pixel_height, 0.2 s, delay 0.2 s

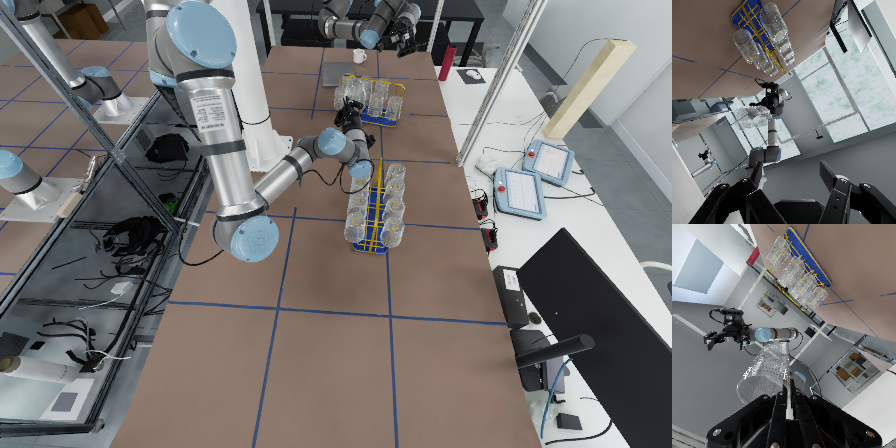R 48 607 980, -11 -16 98, -79 61 1, 8. L 208 486 1147, -40 0 -92, 80 -49 -35, 88. Camera 1004, 1 82 57, 100 -1 0

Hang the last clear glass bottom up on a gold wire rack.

R368069479519531509492 L390046518500500500499
